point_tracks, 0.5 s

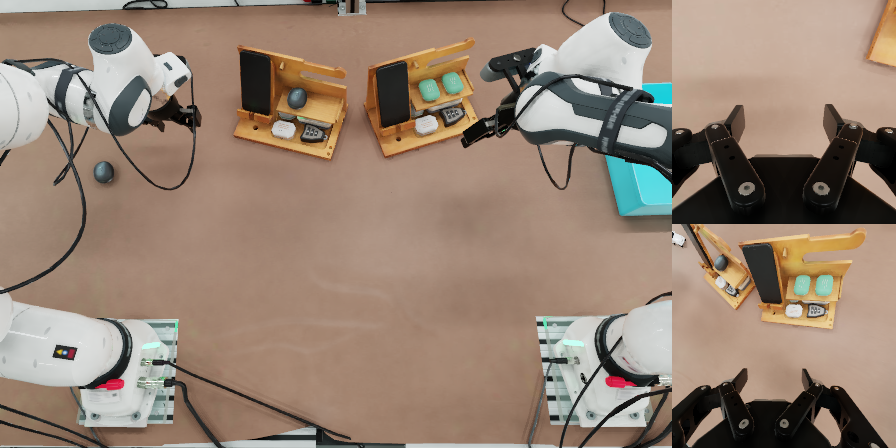R 303 -180 926, -29 23 93, 88 -33 35, 88. L -385 -233 1068, -3 22 98, 100 4 2, 72. Camera 1045, -3 -32 -95
0: (517.8, 112.1, 0.814)
1: (459.6, 145.4, 0.907)
2: (498.6, 132.3, 0.945)
10: (160.2, 104.7, 0.951)
11: (197.1, 129.4, 1.069)
12: (159.2, 127.7, 1.067)

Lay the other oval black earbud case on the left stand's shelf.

0: (517.8, 112.1, 0.814)
1: (459.6, 145.4, 0.907)
2: (498.6, 132.2, 0.945)
10: (89.1, 132.5, 0.967)
11: (134.4, 152.2, 1.085)
12: (96.9, 156.5, 1.082)
